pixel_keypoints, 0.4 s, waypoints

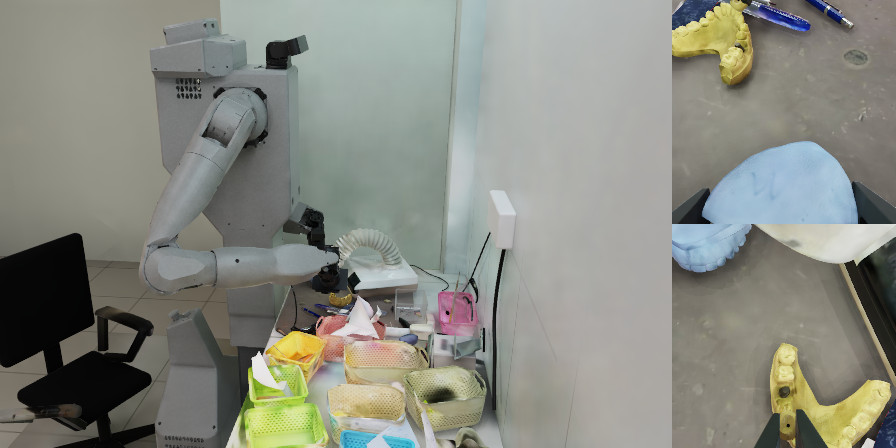R -13 197 1878, 5 43 90, 100 3 -7, 7. L -55 161 2018, 8 78 -62, -100 3 -9, 63. Camera 883, 0 -94 -34

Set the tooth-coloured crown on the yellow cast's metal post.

R494576500492597500498597500 L480528498472572499493572498
